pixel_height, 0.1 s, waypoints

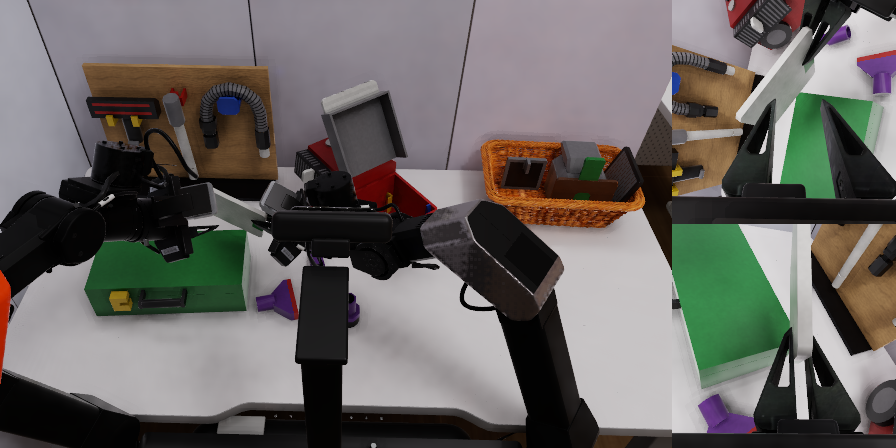R -125 694 693, -84 24 49, 39 -35 85, 7. L -197 624 634, 57 54 62, 21 63 -75, 31. Camera 859, 0 71 70, 100 0 0

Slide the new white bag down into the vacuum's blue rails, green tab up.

R263216170467508513493 L219212239516501487499
